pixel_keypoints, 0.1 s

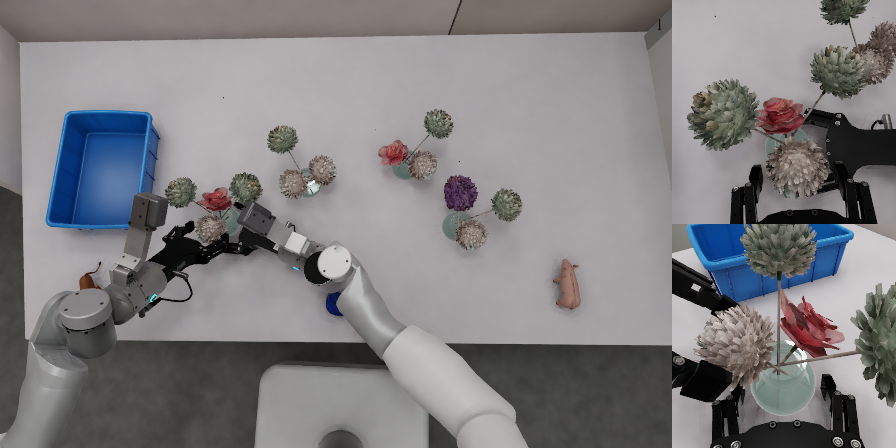R -210 -1 903, -85 -30 44, 43 -87 23, 72. L -236 17 829, 37 -45 81, 92 28 -27, 68. Camera 895, 0 -25 -97

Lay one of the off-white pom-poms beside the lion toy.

R440528501383529501405469501 L330564508393522508355503506
